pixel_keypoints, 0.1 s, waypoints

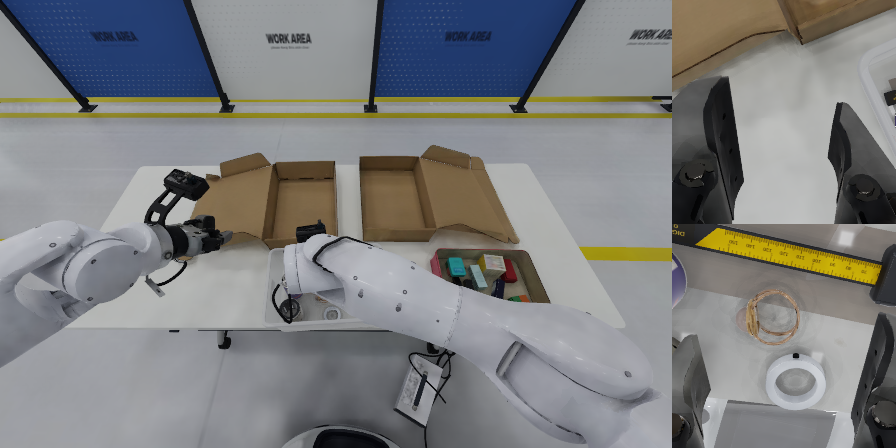R -28 139 637, -2 30 95, 99 -13 6, 67. L -248 16 557, 27 -13 95, 93 29 -22, 40. Camera 682, -1 -58 -82

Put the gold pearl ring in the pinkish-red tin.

R484581502466593502504585502 L337529501398518499373505502
